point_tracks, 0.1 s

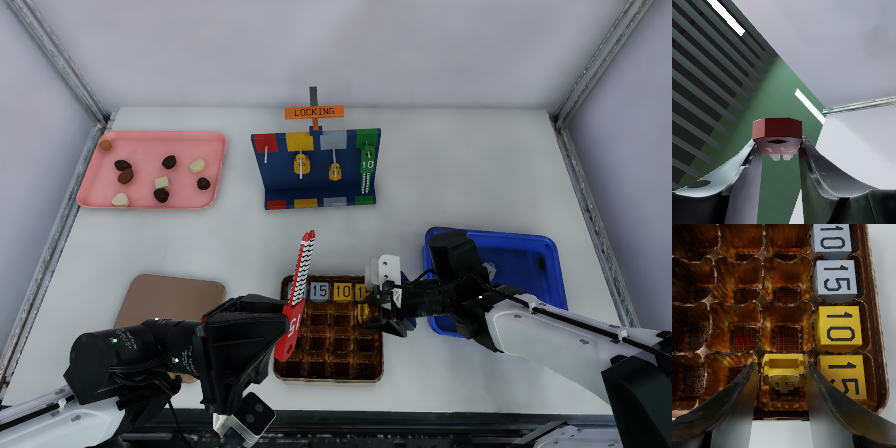R 50 152 678, -91 19 37, 3 -86 50, 31. L -48 99 383, 92 -4 -39, 37 -20 91, 26. Camera 737, 0 -49 -87
0: (434.9, 304.4, 0.634)
1: (365.3, 326.7, 0.666)
2: (365.0, 298.0, 0.691)
10: (191.1, 318.4, 0.429)
11: (297.9, 315.5, 0.404)
12: (275.1, 336.0, 0.362)

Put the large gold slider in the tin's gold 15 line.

0: (434.8, 304.3, 0.634)
1: (365.2, 330.2, 0.663)
2: (364.9, 294.5, 0.695)
10: (191.1, 318.5, 0.429)
11: (292.0, 321.1, 0.392)
12: (282.0, 330.1, 0.374)
